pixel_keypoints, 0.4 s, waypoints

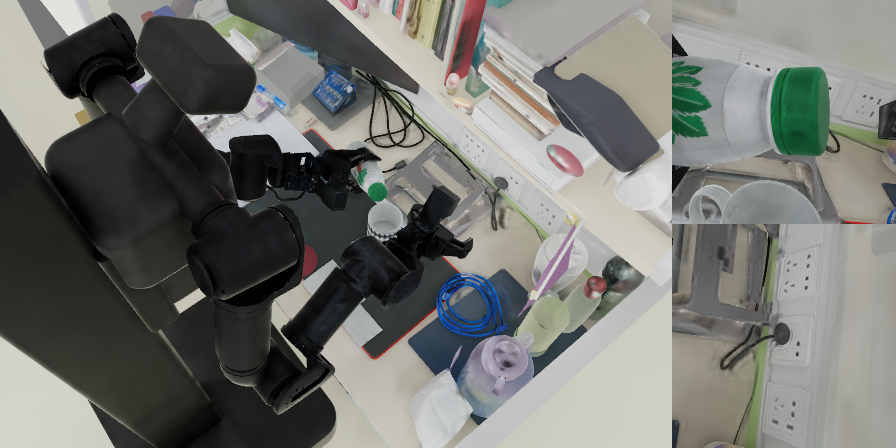R 242 2 1349, 58 -24 78, 72 60 -34, 107. L 81 -121 1437, 87 -5 48, -23 83 51, 61. Camera 1341, -1 -49 -87

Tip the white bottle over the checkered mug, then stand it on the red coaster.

L459438487508463466511437492
